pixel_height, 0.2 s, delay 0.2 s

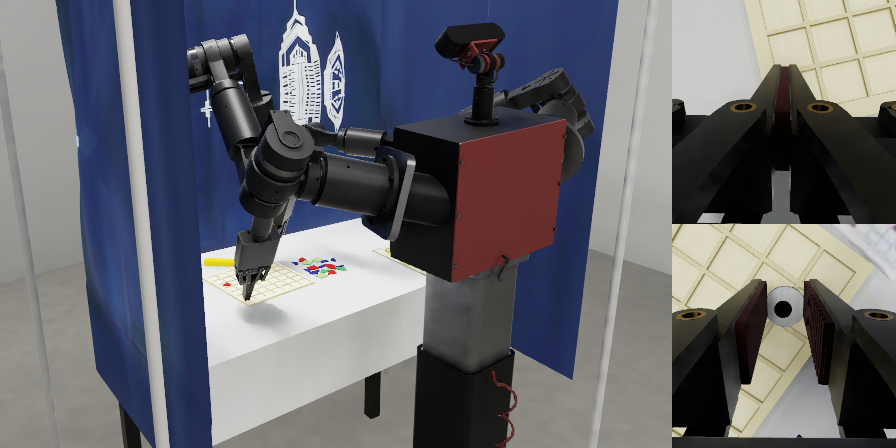R -189 816 1969, -28 96 7, 26 1 97, 22. L -226 828 1751, -22 89 41, 89 1 46, 0. Camera 850, 0 34 94, 100 0 0

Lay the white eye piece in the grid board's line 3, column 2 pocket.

R257260036501494508497 L247295021499500500500
